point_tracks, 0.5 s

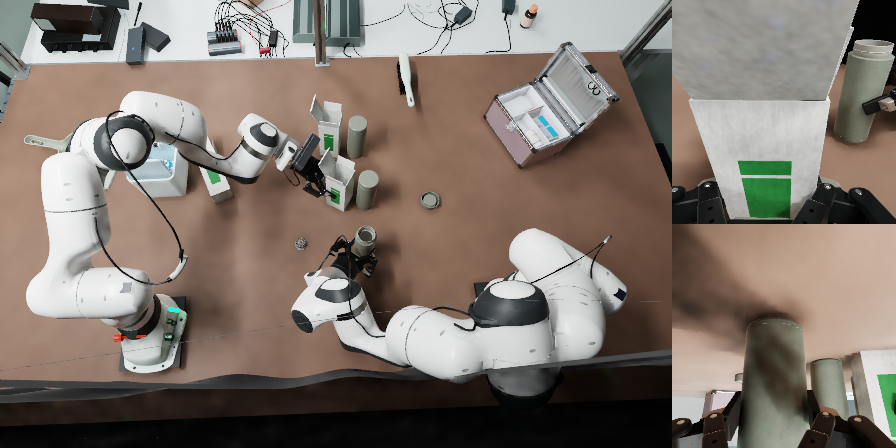R 84 66 1209, 46 -47 76, -84 -50 20, 61. L 10 -115 1282, 81 54 21, -46 82 -34, 67. Camera 1226, 1 -38 -93
0: (346.2, 267.5, 1.119)
1: (375.2, 252.6, 1.201)
2: (352.2, 238.9, 1.218)
10: (308.2, 166.8, 1.257)
11: (332.9, 199.0, 1.267)
12: (345.3, 177.6, 1.297)

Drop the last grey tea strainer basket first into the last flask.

0: (339.5, 274.6, 1.091)
1: (371.8, 260.6, 1.173)
2: (343.5, 243.5, 1.192)
10: (297.7, 159.9, 1.249)
11: (321.0, 195.2, 1.256)
12: (336.8, 168.2, 1.294)
